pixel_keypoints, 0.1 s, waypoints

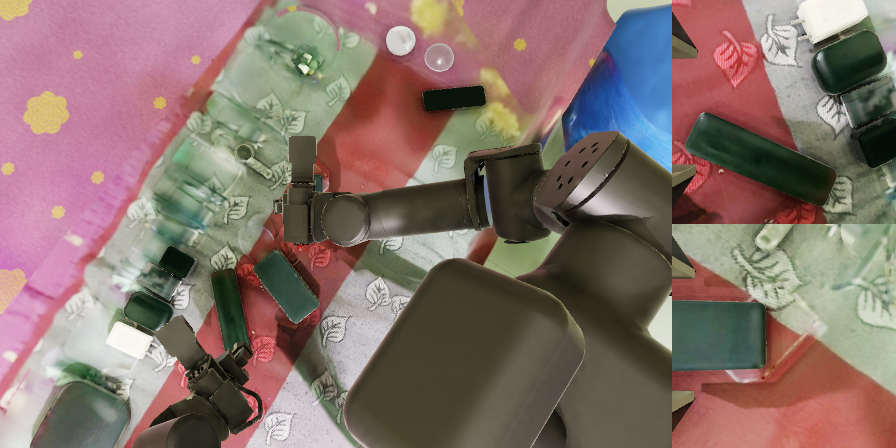R -55 -36 1228, 0 -9 100, 100 0 0, 81. L -201 246 1106, -16 -2 99, 79 -61 11, 77. Camera 1224, 0 -18 -98

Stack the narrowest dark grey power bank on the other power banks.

R470479507445474506500474507 L384737500409683500362738500
